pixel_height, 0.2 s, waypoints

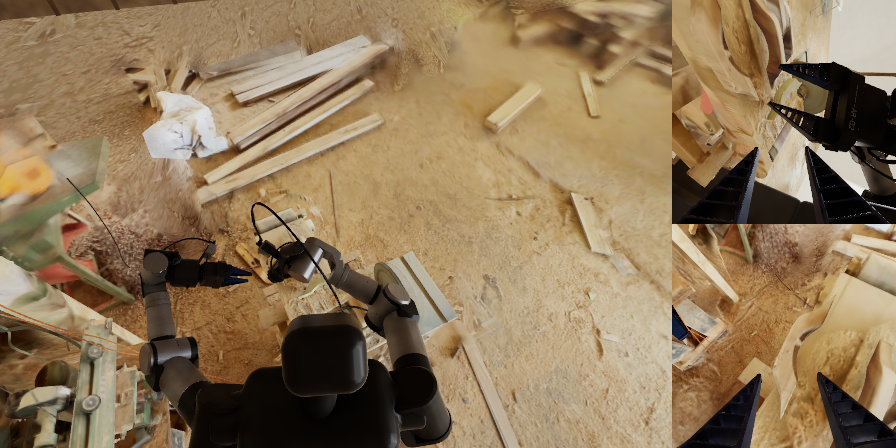R -234 1151 594, -56 76 33, 51 0 86, 55. L -310 1108 540, 87 45 19, 45 -89 5, 45. Camera 1228, -1 83 56, 100 2 0

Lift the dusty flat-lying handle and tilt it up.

R274269072500500500499 L247280112499500502499
